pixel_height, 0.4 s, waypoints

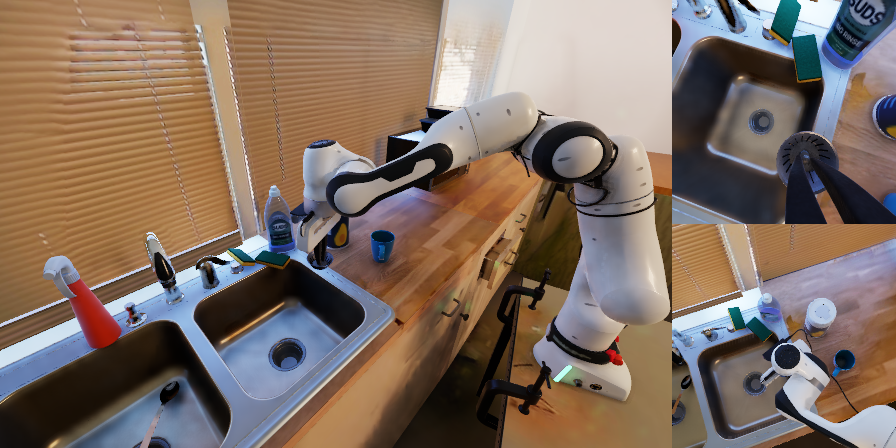R -50 501 674, -5 100 3, 42 -1 91, 12. Camera 855, 0 49 87, 100 1 0

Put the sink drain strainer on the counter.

R373227412498525498488
